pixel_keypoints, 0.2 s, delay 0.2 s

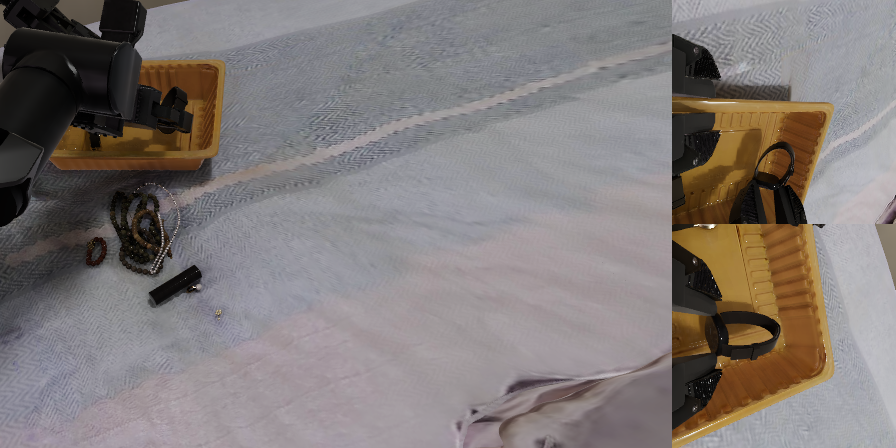R -263 -156 1114, 14 3 99, 98 14 -14, 35. L -373 -258 1180, 71 56 42, 5 55 -84, 14. Camera 818, 0 -67 -75

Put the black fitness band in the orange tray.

R299337510324356507337359511 L207188500271267504273259496
